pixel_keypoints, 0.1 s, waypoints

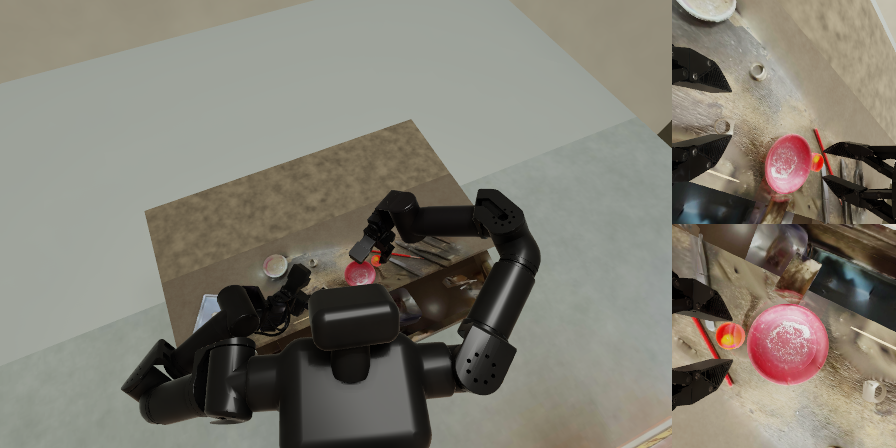R 131 104 1321, 1 49 87, -77 -55 32, 44. L -69 200 1266, 40 -12 91, 81 51 -28, 48. Camera 1254, -1 -49 -87

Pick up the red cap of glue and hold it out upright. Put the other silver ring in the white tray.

R544524503549558502532539504 L464608504490600504476585503
